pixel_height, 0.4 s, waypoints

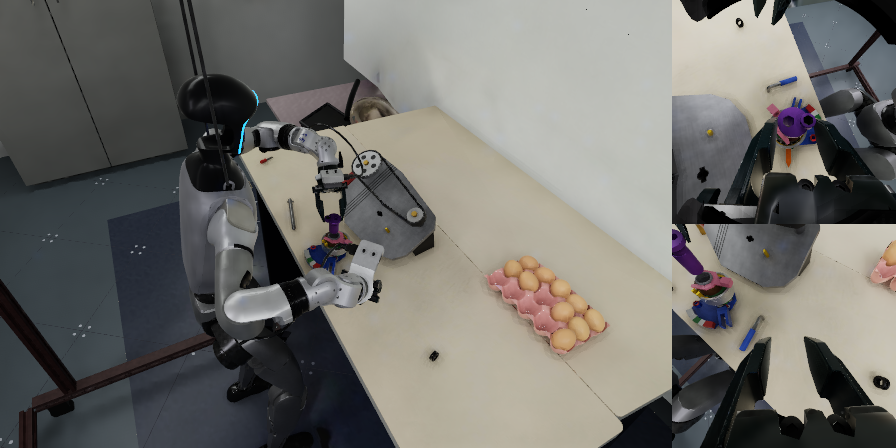R 70 755 646, 32 64 70, 90 2 -43, 35. L -9 741 840, 10 70 -71, -99 -1 -15, 40. Camera 863, 0 67 74, 100 0 0

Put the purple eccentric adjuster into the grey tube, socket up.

R369282108500500500501 L333219116501499500460
